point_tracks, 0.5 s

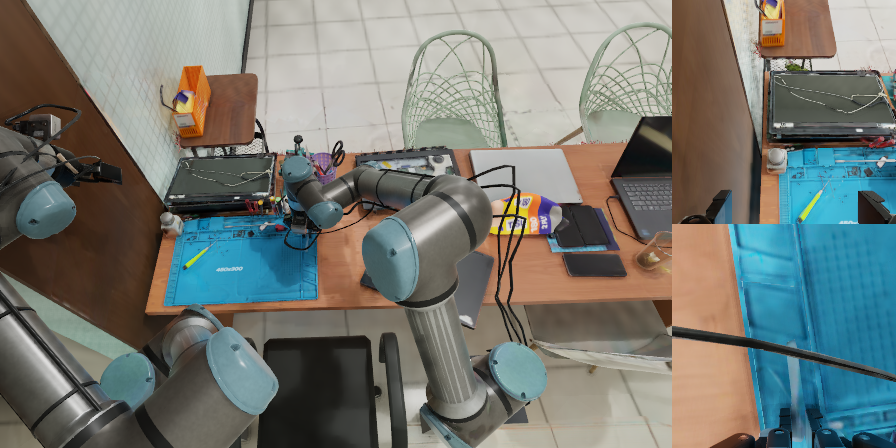R -89 29 1231, 2 54 84, -99 -8 8, 14. L -506 -92 840, 3 7 100, 100 -4 -2, 87. Camera 1070, -2 -53 -85
0: (304.0, 211.6, 1.130)
1: (312.9, 233.5, 1.230)
2: (302.3, 232.7, 1.233)
10: (58.8, 169.0, 0.720)
11: (124.4, 179.8, 0.839)
12: (75.2, 182.2, 0.841)

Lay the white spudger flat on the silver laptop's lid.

0: (303.7, 205.7, 1.106)
1: (310.6, 228.4, 1.206)
2: (304.1, 227.9, 1.208)
10: (58.8, 169.0, 0.720)
11: (124.5, 179.8, 0.839)
12: (75.1, 182.2, 0.841)
